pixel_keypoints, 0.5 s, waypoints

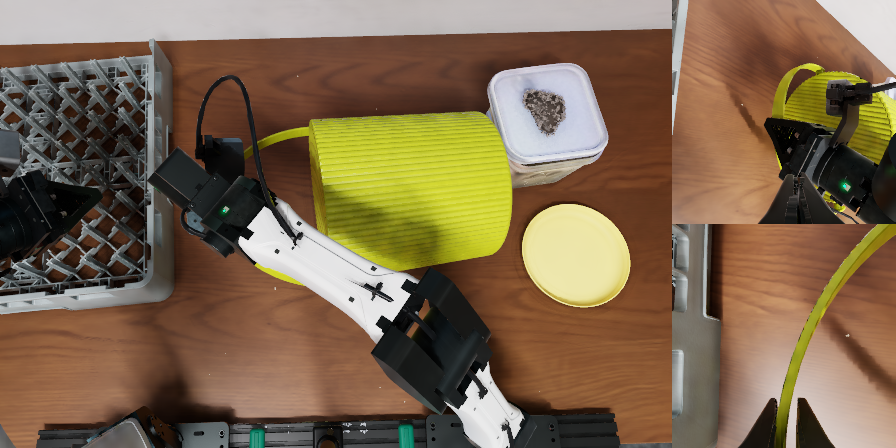R -175 -31 791, -26 -13 96, 96 -6 26, 8. L -295 -33 621, 53 -35 77, 68 -36 -64, 0. Camera 885, 0 -32 -95

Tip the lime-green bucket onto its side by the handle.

R375520586391498583402493571 L154513500260455499254464500
